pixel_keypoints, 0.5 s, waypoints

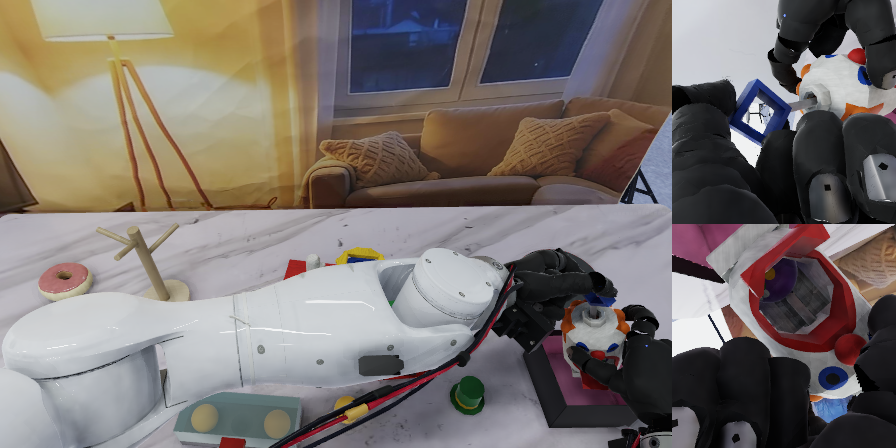R 373 165 589, -27 -12 96, -83 52 -17, 68, tips -77 -84 192, -64 -175 208, -50 -116 104, -25 -109 113, -14 -106 107. L 322 82 539, 99 5 -16, 15 6 99, 32, tips -26 111 211, -7 141 206, -23 116 122, -2 109 119, 11 106 111. Camera 695, -1 -72 -69

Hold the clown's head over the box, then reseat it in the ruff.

R860742499788657496752700502t500500500i500500500 L657602524748610512760615542t500500500i500500500
